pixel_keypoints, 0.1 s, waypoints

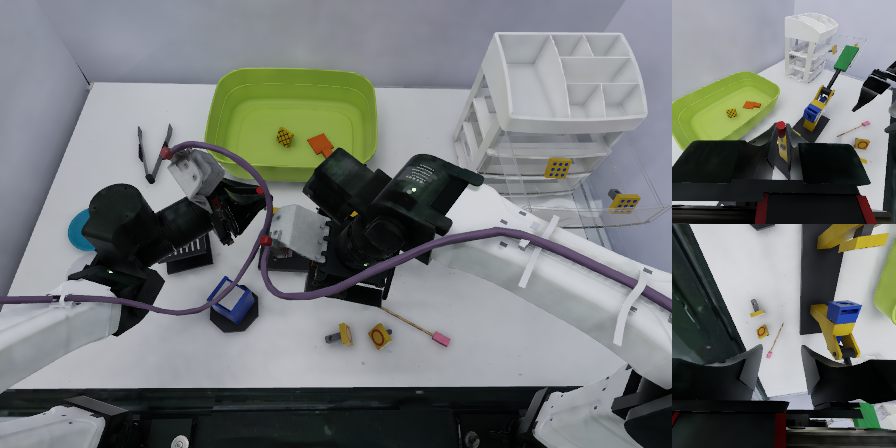R 31 72 576, -31 35 88, 12 -91 41, 63. L -114 -45 604, 79 -52 33, 61 70 -37, 13. Camera 704, 3 -49 -87

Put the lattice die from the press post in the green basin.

R554498513503583490506499496 L356519502430464503423450496
